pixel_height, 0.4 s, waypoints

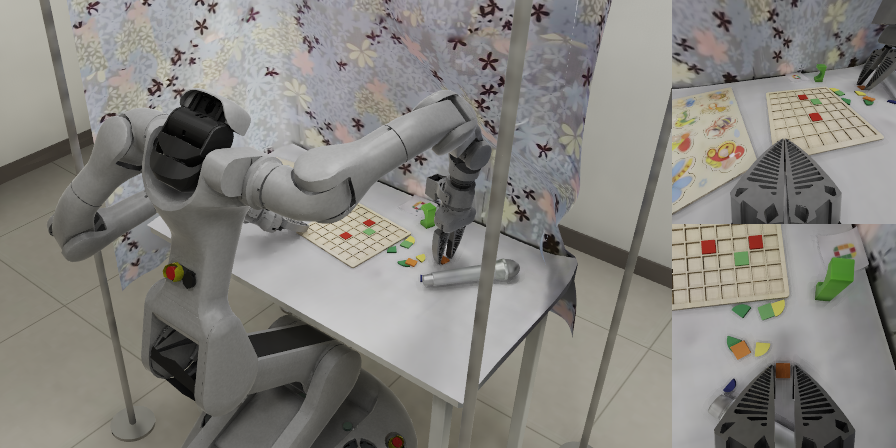R 275 1217 1637, -8 99 11, 81 0 59, 31. L -86 1215 1760, 67 61 42, 53 0 -85, 0. Camera 1234, 0 56 83, 100 0 0

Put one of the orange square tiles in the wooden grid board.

R443255018500500500501 L304227019500500500500
